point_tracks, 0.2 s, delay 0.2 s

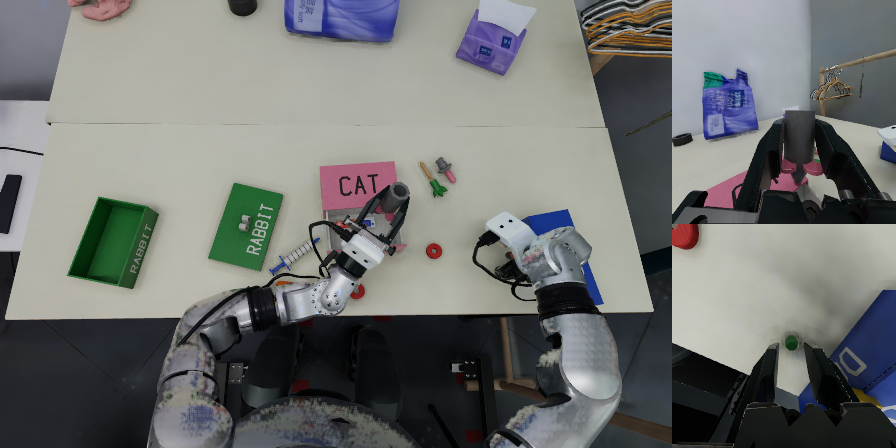R 318 83 685, -3 28 96, 83 -52 18, 27. L 90 -40 561, 55 -83 -4, 83 55 -3, 30. Camera 691, 3 -27 -96
0: (542.2, 255.7, 0.570)
1: (496.0, 275.2, 0.681)
2: (514.7, 261.7, 0.690)
10: (351.6, 262.6, 0.565)
11: (408.5, 206.7, 0.560)
12: (381.2, 188.8, 0.561)

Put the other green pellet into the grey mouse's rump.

0: (540.2, 256.0, 0.576)
1: (494.2, 275.0, 0.687)
2: (513.1, 261.4, 0.695)
10: (351.7, 262.7, 0.565)
11: (400.5, 201.4, 0.560)
12: (389.5, 194.2, 0.561)
